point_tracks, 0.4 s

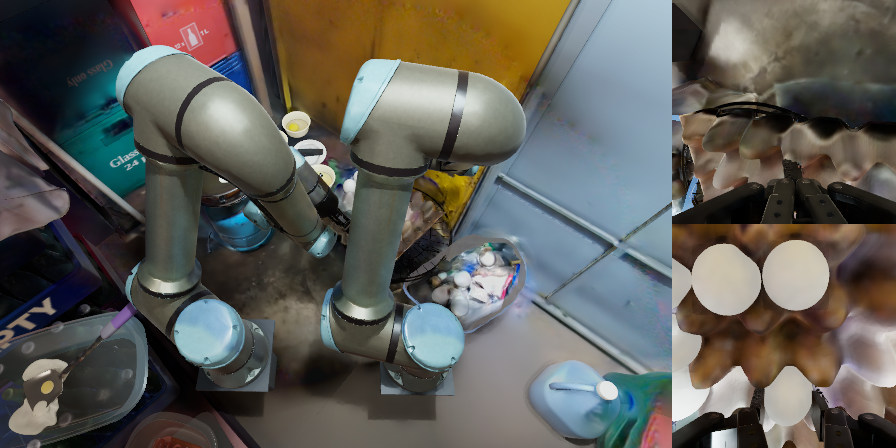R 107 -69 1170, -23 66 71, 69 63 -36, 40. L 34 12 1112, 50 51 70, -55 -43 71, 0. Camera 1232, -2 -48 -88
0: (384.0, 170.9, 1.084)
1: (364.3, 195.0, 1.181)
2: (378.7, 207.2, 1.159)
10: (326.3, 205.3, 1.028)
11: (345.9, 226.7, 1.119)
12: (349.9, 229.8, 1.105)

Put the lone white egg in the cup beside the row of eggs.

0: (384.0, 172.1, 1.088)
1: (364.4, 196.2, 1.184)
2: (378.6, 208.2, 1.162)
10: (326.3, 205.2, 1.028)
11: (345.8, 226.7, 1.119)
12: (349.8, 229.8, 1.105)
